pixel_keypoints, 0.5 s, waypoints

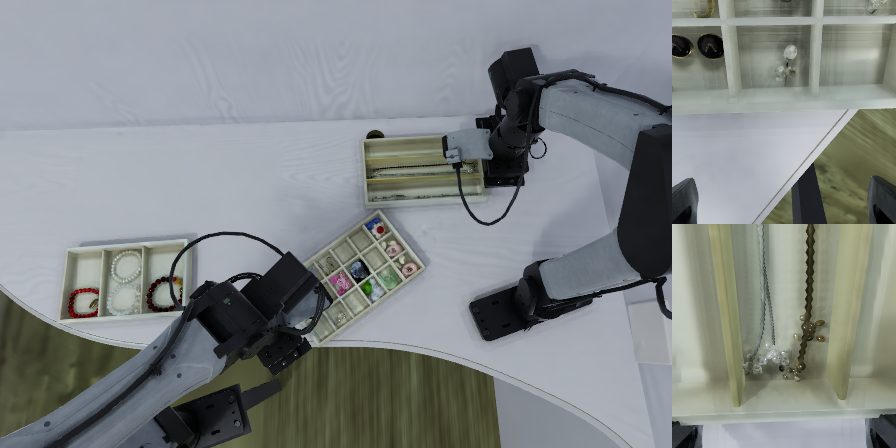R 287 -113 775, 4 22 97, -5 -97 22, 83. L -94 167 675, 8 26 96, 58 77 -26, 83. Camera 749, -5 -28 -96

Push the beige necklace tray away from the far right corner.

R633375509618452508615379507 L424649500459690501427615499
